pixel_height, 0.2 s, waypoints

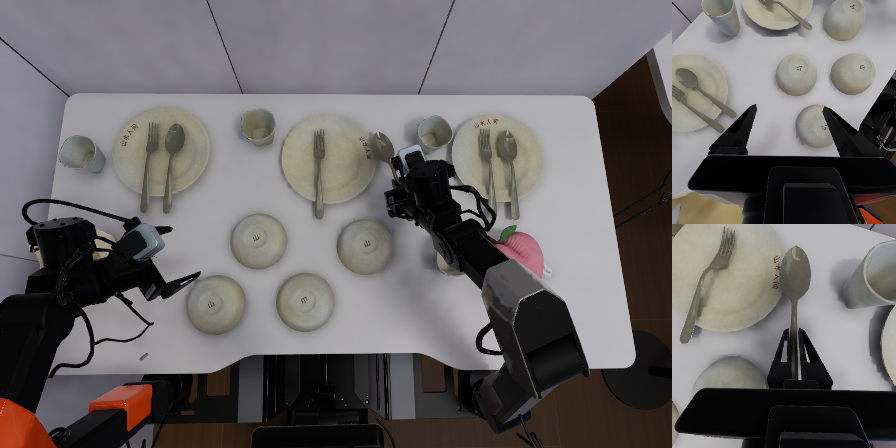R 145 794 273, -24 74 63, 94 1 34, 10. L -250 710 113, 58 71 41, 58 -1 -81, 93. Camera 850, 2 97 23, 100 -2 0

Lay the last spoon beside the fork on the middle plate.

R377179063500509500490 L181252140500500500501
